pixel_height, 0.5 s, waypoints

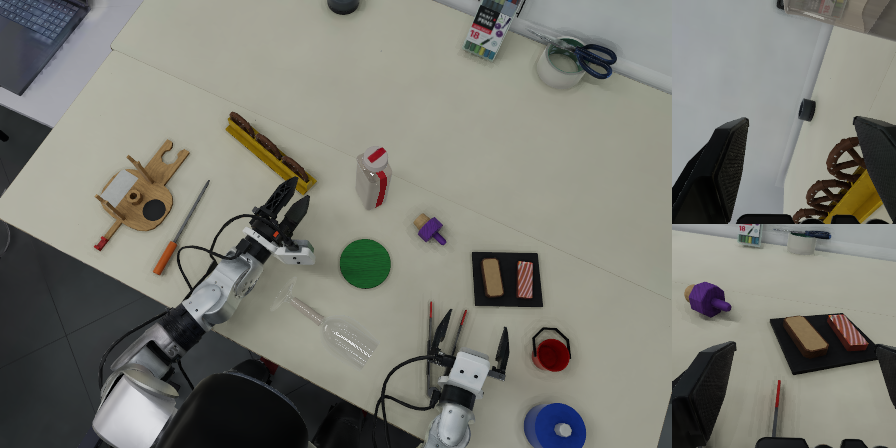R 220 872 128, 35 12 93, 94 -10 -34, 82. L -59 834 338, 57 -4 82, 23 97 -11, 59. Camera 940, 0 95 32, 100 0 0

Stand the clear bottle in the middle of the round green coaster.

L311189118533501536499
